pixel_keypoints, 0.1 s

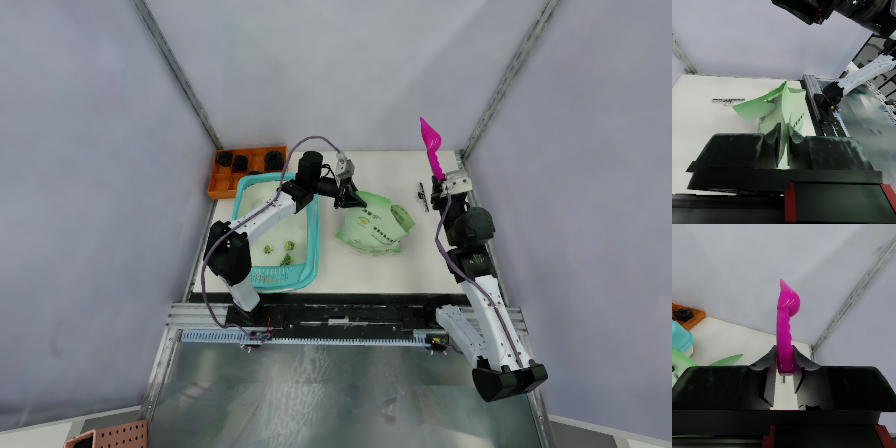R 282 -126 720, -13 -93 34, 95 -22 -24, 20. L 86 -69 823, 98 18 1, -14 79 -60, 10. Camera 970, -3 -49 -87

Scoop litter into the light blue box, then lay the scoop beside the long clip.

R616486579601432579608431588 L490456504527469512527463505
